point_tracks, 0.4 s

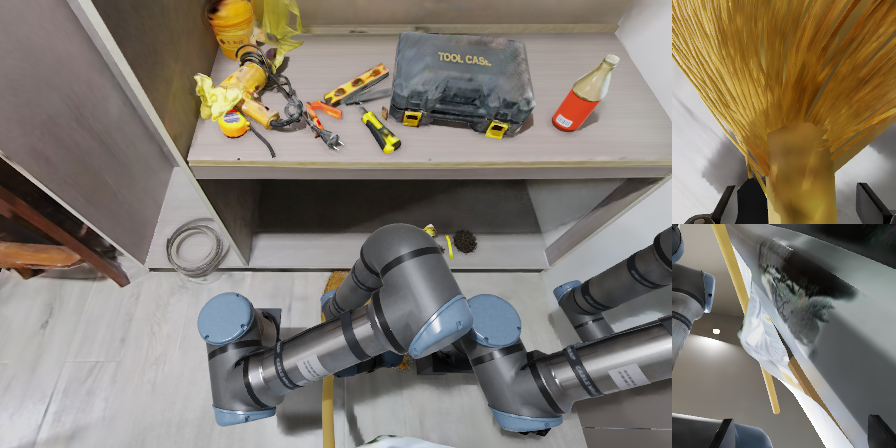R 407 436 800, -85 25 -47, 35 93 -14, 88. L -9 421 1165, -50 27 82, 53 85 4, 81. Camera 622, -1 -50 -87
0: (542.8, 389.0, 0.856)
1: (503.4, 390.3, 0.807)
2: (522.9, 437.2, 0.792)
10: (352.8, 350.4, 1.067)
11: (341.3, 362.1, 1.167)
12: (325.4, 336.9, 1.163)

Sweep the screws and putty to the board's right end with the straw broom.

0: (542.6, 389.0, 0.856)
1: (503.3, 390.3, 0.808)
2: (522.9, 437.3, 0.793)
10: (353.0, 350.3, 1.067)
11: (335.8, 353.2, 1.166)
12: (331.1, 345.8, 1.164)
